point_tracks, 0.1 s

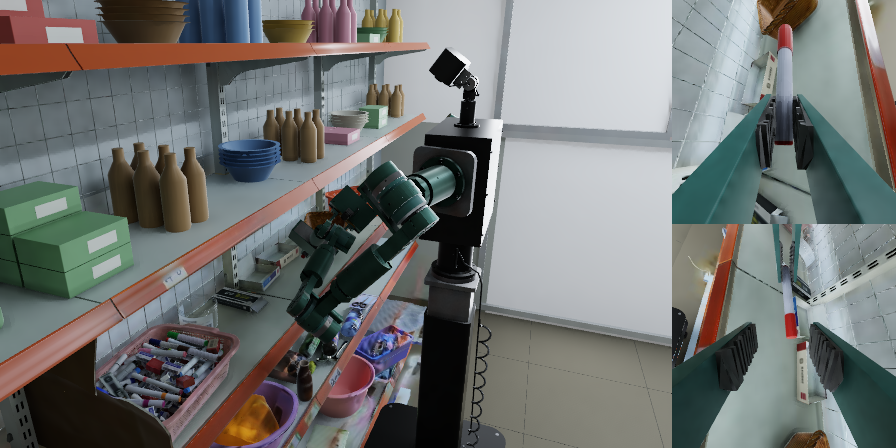R -23 31 1725, -69 69 -20, -71 -70 6, 45. L -97 94 1640, -22 27 94, 77 64 -1, 13. Camera 779, 0 -94 -34
0: (353.2, 209.3, 1.750)
1: (336.1, 239.6, 1.723)
2: (322.8, 226.5, 1.727)
10: (313.0, 243.8, 1.528)
11: (310.5, 255.7, 1.640)
12: (302.6, 249.2, 1.640)

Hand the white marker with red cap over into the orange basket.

0: (353.4, 208.8, 1.748)
1: (336.1, 238.9, 1.721)
2: (323.0, 226.1, 1.725)
10: (313.8, 243.1, 1.533)
11: (309.7, 253.5, 1.645)
12: (305.1, 249.6, 1.646)
